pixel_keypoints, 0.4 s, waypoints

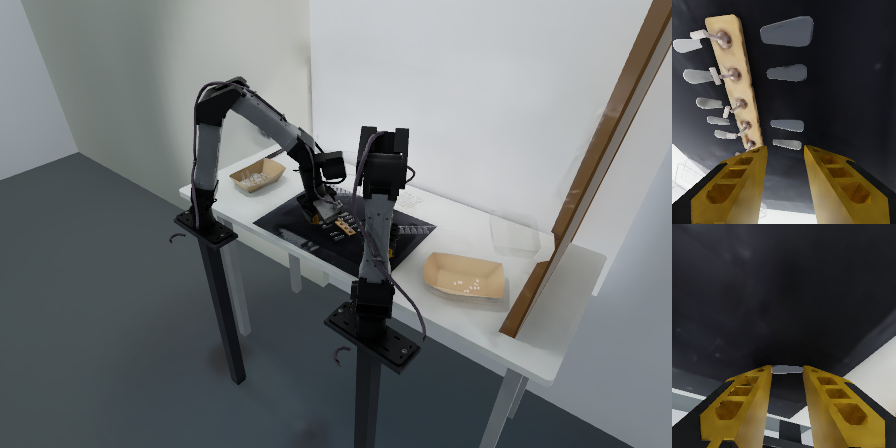R 115 82 1195, 0 83 56, 99 9 -14, 30. L -41 -21 1324, 18 72 67, -83 47 -29, 36. Camera 777, -1 -81 -58

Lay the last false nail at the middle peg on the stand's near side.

R544491501534545501549547501 L482428486484481487496470486
